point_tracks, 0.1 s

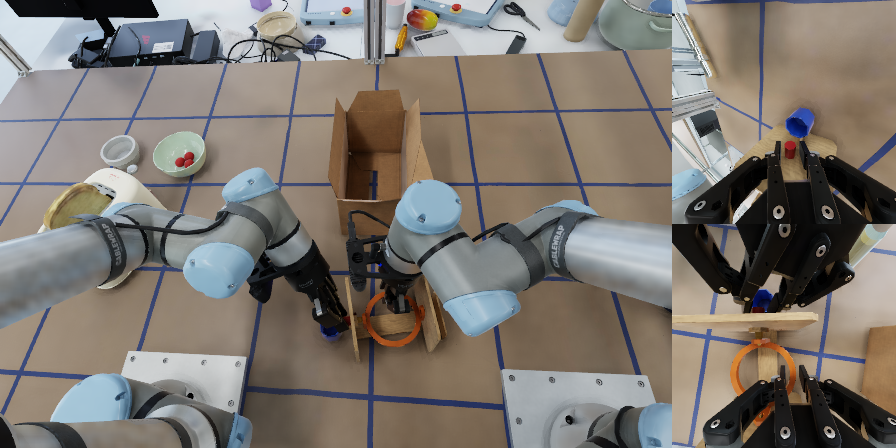R 101 134 740, -6 51 86, -10 -86 50, 25. L 9 178 706, 45 76 47, -6 -50 86, 32. Camera 775, -8 -49 -87
0: (399.9, 267.6, 0.637)
1: (389.2, 303.6, 0.729)
2: (385.2, 281.7, 0.752)
10: (309.5, 274.6, 0.650)
11: (339.8, 309.3, 0.728)
12: (341.7, 329.2, 0.684)

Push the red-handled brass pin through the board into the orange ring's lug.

0: (400.0, 267.7, 0.637)
1: (389.2, 303.5, 0.729)
2: (385.3, 281.7, 0.751)
10: (309.7, 274.6, 0.650)
11: (339.9, 309.4, 0.728)
12: (341.9, 329.4, 0.684)
